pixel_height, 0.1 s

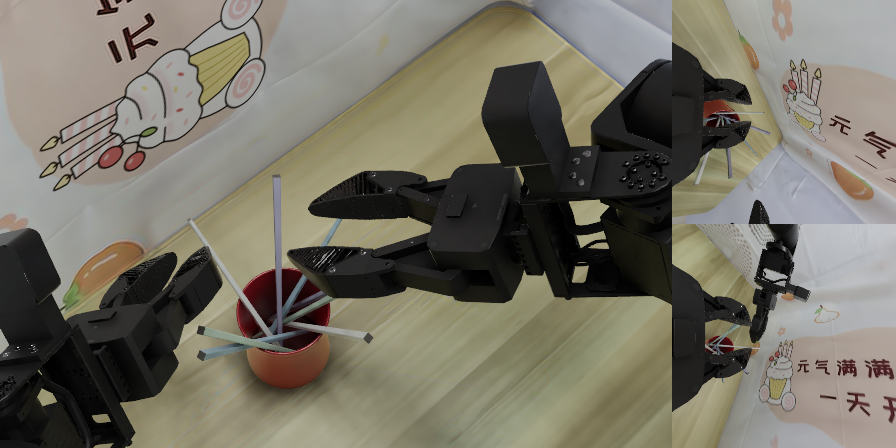R -19 640 329, -86 45 23, 33 16 93, 43. L -130 749 358, 27 51 82, 91 -42 -4, 30. Camera 949, 0 89 47, 100 0 0

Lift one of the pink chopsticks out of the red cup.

R312227314497501501501 L192258196498501499501
